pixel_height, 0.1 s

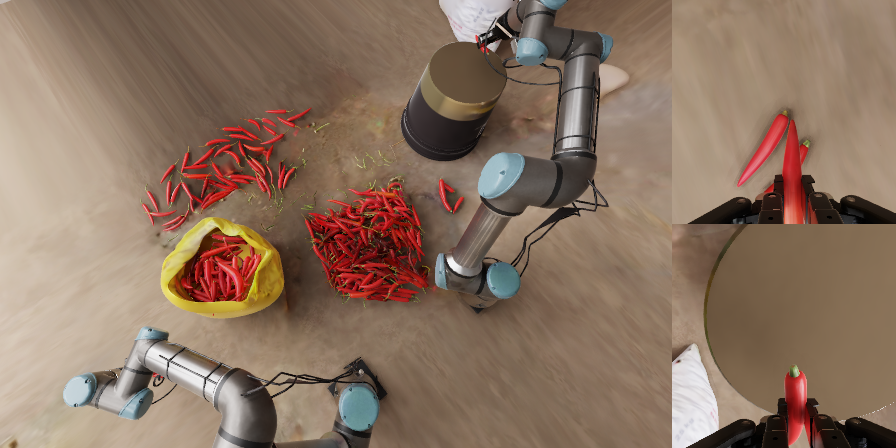R 500 912 942, -17 90 40, -92 0 -39, 17. L -638 1242 -131, 0 100 0, 32 0 -95, 17. Camera 1328, 0 95 31, 100 0 0

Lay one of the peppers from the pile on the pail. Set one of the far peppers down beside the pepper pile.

R481041412500502500501 L146375086500500500501
